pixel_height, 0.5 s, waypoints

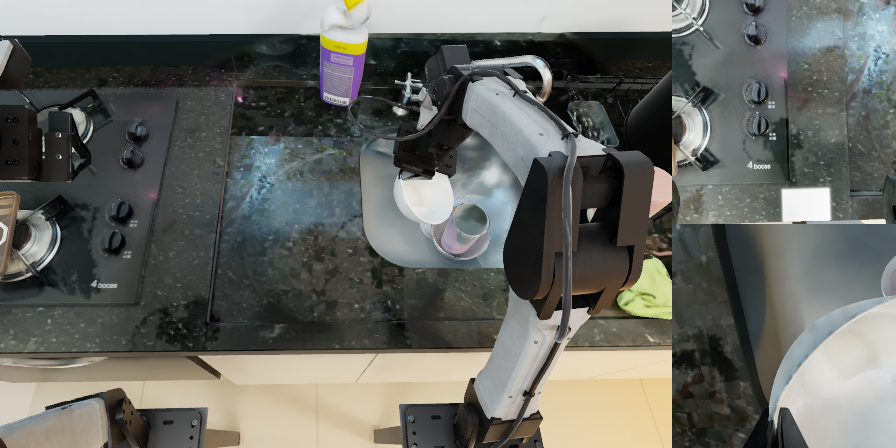R 154 619 420, -25 96 11, 95 26 -14, 4. L -309 396 276, 0 89 46, 100 -1 2, 98. Camera 870, 5 89 45, 100 -5 0

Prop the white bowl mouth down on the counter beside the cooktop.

R323161283514504581496 L034156474
